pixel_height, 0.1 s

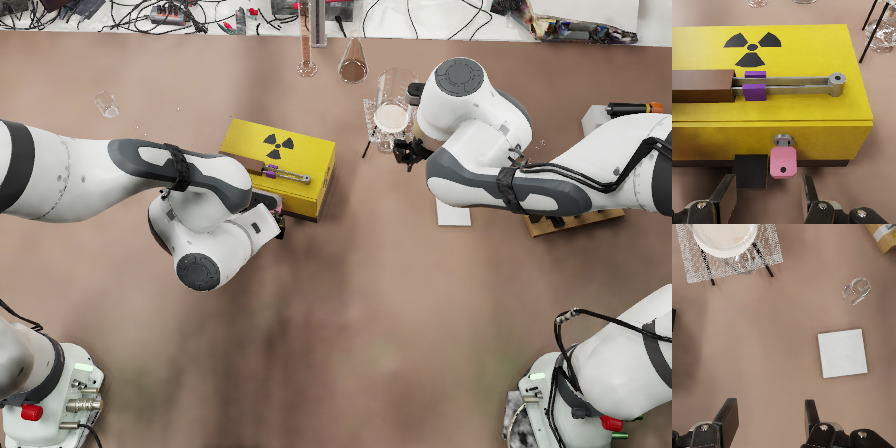R 200 937 589, 3 99 16, 99 -1 -12, 51. L -133 1036 532, 18 72 67, 96 1 -27, 50. Camera 1184, 2 90 44, 100 -2 0

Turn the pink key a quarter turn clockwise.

R443166253499497501500 L268213148501499498499
